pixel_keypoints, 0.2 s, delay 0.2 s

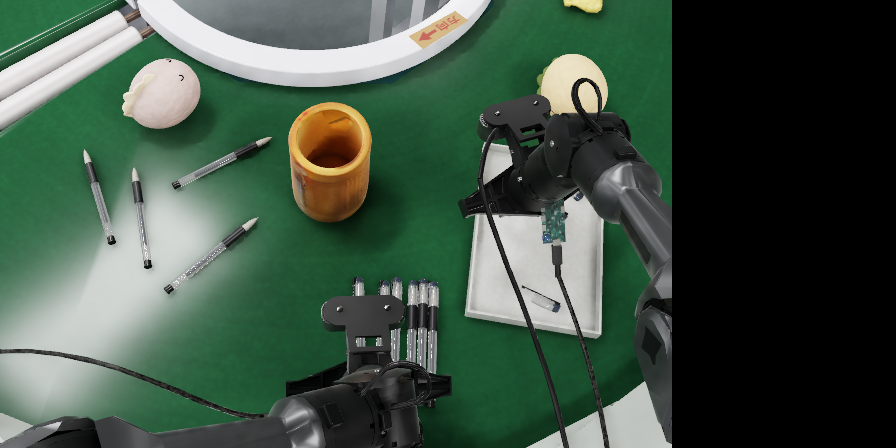R 211 -22 923, -10 24 97, -95 27 -16, 25. L 29 170 837, -3 8 100, -100 3 -3, 13. Camera 850, 2 -45 -89

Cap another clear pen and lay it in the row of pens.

R706418509694449509654453512 L517722462497705468524703468
